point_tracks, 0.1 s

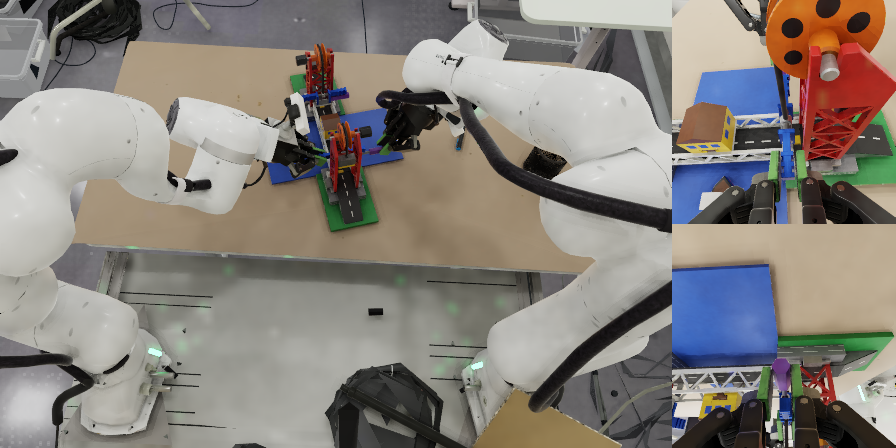R 109 -175 1169, -50 49 71, 24 87 -43, 15. L -37 -147 1144, 74 12 67, 24 88 -42, 12. Camera 1051, 2 -44 -90
0: (417.4, 111.8, 1.084)
1: (382.5, 140.0, 1.177)
2: (386.8, 152.5, 1.162)
10: (274.8, 144.9, 1.064)
11: (320.9, 163.1, 1.138)
12: (317.6, 151.2, 1.151)

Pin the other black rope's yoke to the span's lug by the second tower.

0: (415.3, 112.0, 1.082)
1: (381.4, 142.8, 1.172)
2: (383.9, 150.1, 1.164)
10: (274.8, 144.8, 1.064)
11: (320.3, 160.9, 1.140)
12: (318.2, 153.4, 1.149)
